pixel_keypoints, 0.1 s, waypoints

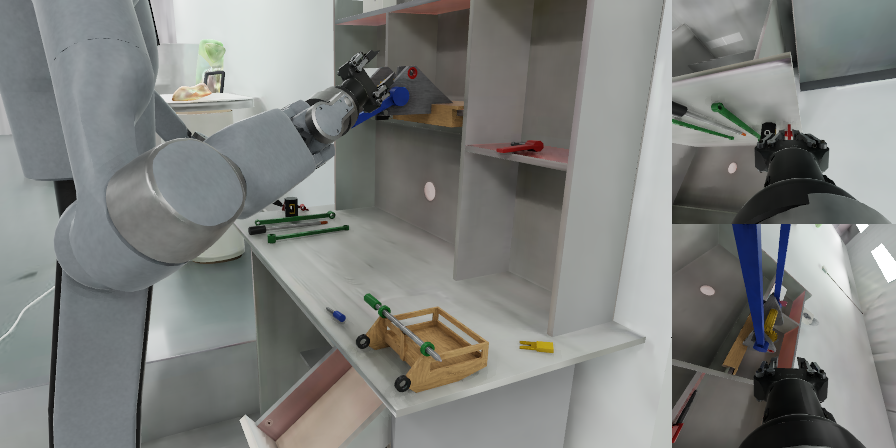R 88 -294 936, 46 -59 67, -60 -76 -26, 45. L -175 -62 1566, 80 50 32, -20 -27 94, 18. Camera 410, 0 -96 -28

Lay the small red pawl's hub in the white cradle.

R520303500556283499538243501 L413441502445468505446473499
